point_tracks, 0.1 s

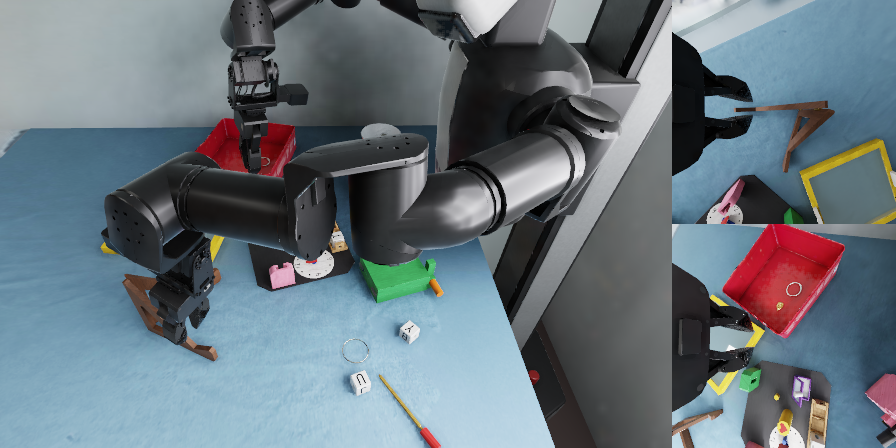R -214 -136 1036, -16 69 70, 43 69 -58, 29. L -262 190 746, -19 64 74, 48 -60 64, 24. Camera 724, 0 -73 -68
0: (250.5, 127.7, 0.952)
1: (246.5, 163.0, 1.050)
2: (252.8, 175.2, 1.022)
10: (183.8, 296.1, 0.657)
11: (197.5, 321.3, 0.760)
12: (180.0, 340.2, 0.732)

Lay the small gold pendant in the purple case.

0: (244.2, 123.4, 0.963)
1: (238.1, 158.3, 1.061)
2: (246.0, 170.9, 1.033)
10: (183.6, 296.2, 0.657)
11: (197.4, 321.3, 0.760)
12: (179.8, 340.3, 0.732)
